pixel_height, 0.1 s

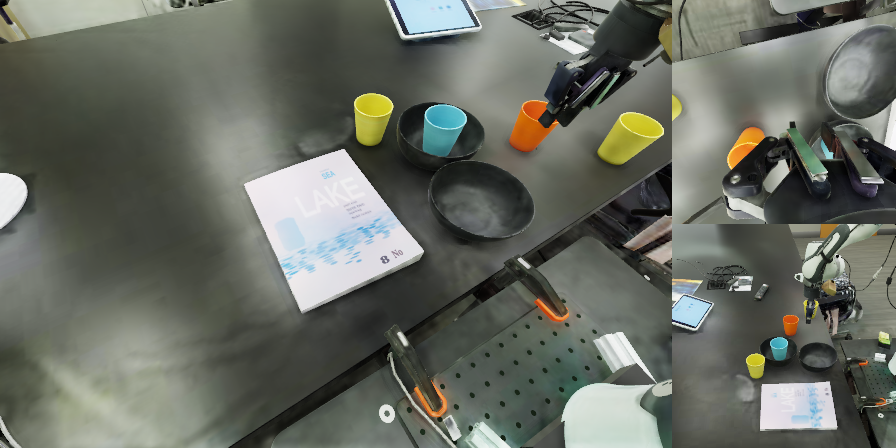R 372 320 455, -15 99 0, -94 -15 -31, 38. Camera 469, 3 81 59, 100 -3 0

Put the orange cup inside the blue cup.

R572095152495500498499
